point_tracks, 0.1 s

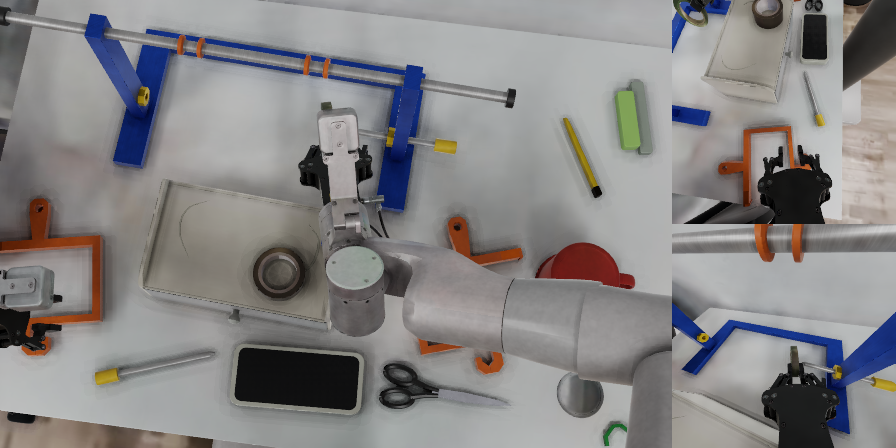R -6 -103 1092, -11 -70 71, 99 -11 4, 12. L -351 108 1054, 50 18 85, 6 97 -24, 28. Camera 1100, 0 -26 -97
0: (342.1, 207.0, 1.007)
1: (318.9, 143.4, 1.091)
2: (344.2, 140.7, 1.092)
10: (-37.7, 303.0, 0.952)
11: (47.2, 332.8, 1.048)
12: (48.0, 293.4, 1.060)

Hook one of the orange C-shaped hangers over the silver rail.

0: (346.9, 210.7, 1.004)
1: (327.0, 145.2, 1.087)
2: (342.7, 143.0, 1.088)
10: (-37.6, 303.7, 0.953)
11: (47.1, 333.6, 1.049)
12: (47.9, 294.2, 1.061)
